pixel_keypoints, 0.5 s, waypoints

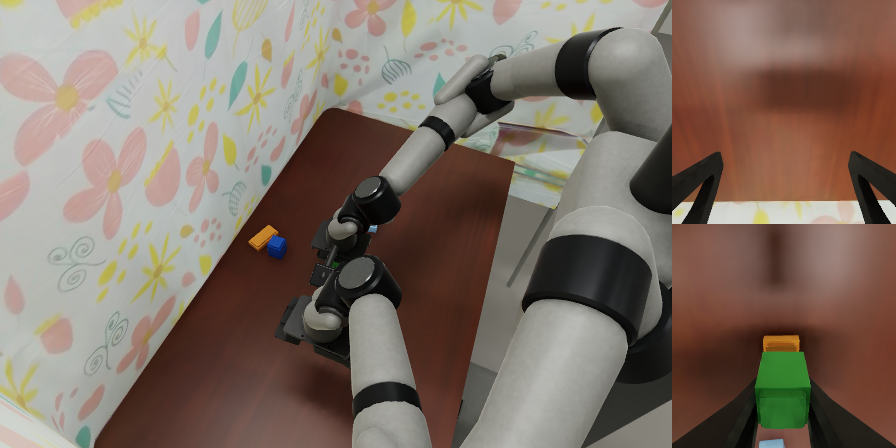R 10 84 1022, 0 59 81, -93 -30 22, 31. L -18 200 795, 1 60 80, 91 32 -25, 89. Camera 930, 0 -59 -81

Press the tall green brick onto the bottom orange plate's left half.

R505513504512568505498560501
